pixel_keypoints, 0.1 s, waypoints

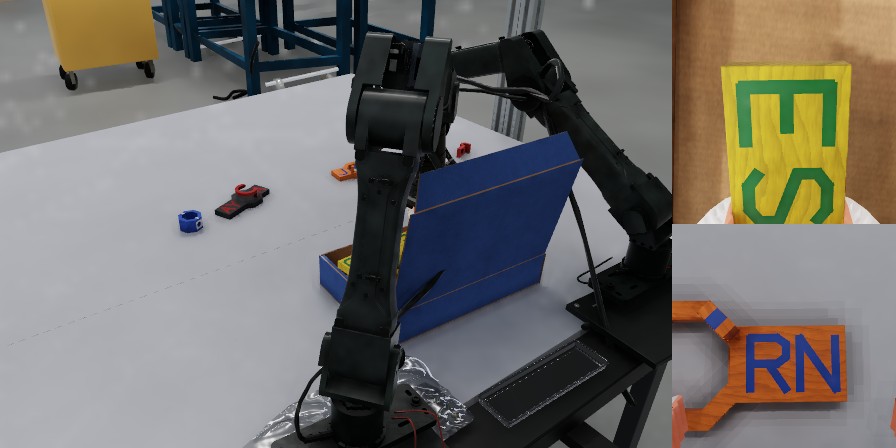R 111 -172 1401, -25 52 82, 86 -27 43, 83. L 150 9 1013, 9 83 55, 63 38 -67, 40. Camera 625, 0 -86 -51

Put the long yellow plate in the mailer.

R567336501528395498567381501 L605407481617512487595493482
